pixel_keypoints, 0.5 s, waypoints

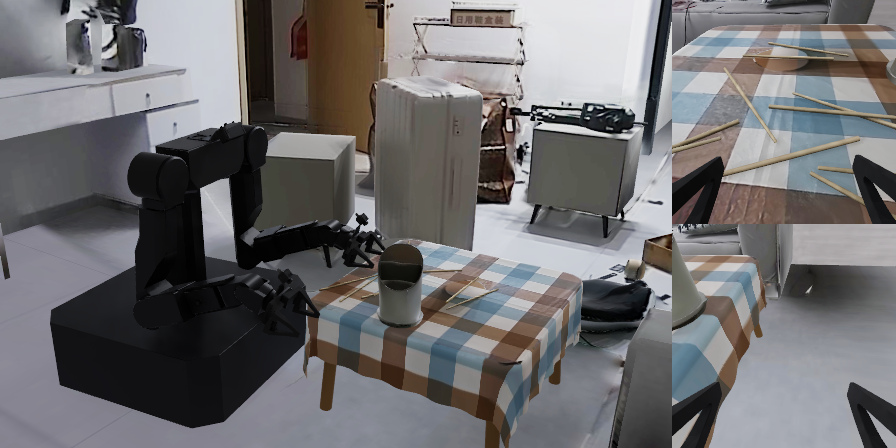R -74 241 1684, 84 48 -26, -44 33 -83, 99. L 123 103 2057, 83 48 -29, -47 31 -83, 99. Base. Camera 845, 0 -94 -34

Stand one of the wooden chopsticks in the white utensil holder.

B516509472
